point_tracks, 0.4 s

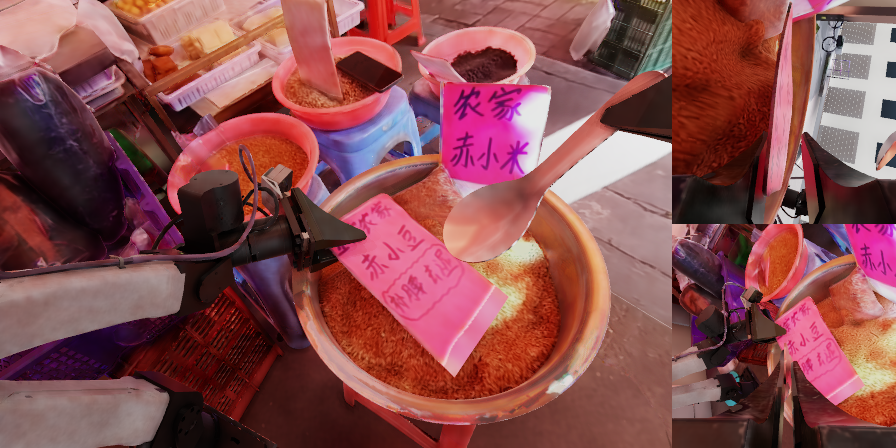R 228 -88 291, -45 -39 80, 81 20 55, 5. L 25 22 533, 92 -21 34, 14 -62 -77, 25. Camera 1057, -20 -59 -78
0: (878.4, 145.7, 0.194)
1: (623.0, 105.7, 0.284)
2: (635.0, 117.3, 0.298)
10: (271.5, 259.6, 0.493)
11: (356.5, 229.8, 0.516)
12: (350.7, 248.4, 0.551)

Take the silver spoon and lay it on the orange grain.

0: (878.8, 145.3, 0.194)
1: (624.4, 106.4, 0.285)
2: (634.1, 115.8, 0.296)
10: (223.0, 267.5, 0.463)
11: (317.9, 228.7, 0.469)
12: (311.0, 261.5, 0.536)
